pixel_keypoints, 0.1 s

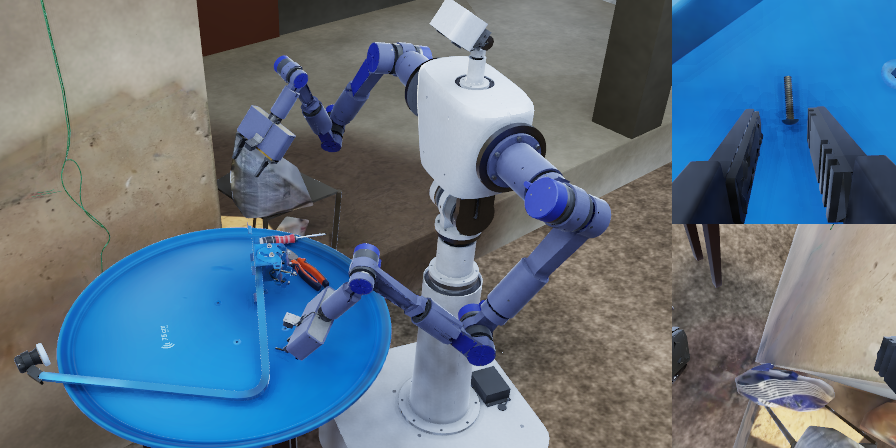R -253 -171 2218, -54 79 29, -74 -61 30, 82. L -103 270 1758, -54 53 65, 30 -60 74, 20. Camera 1288, 0 -83 -56

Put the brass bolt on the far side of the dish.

R433358500 L478644506453668507447691504
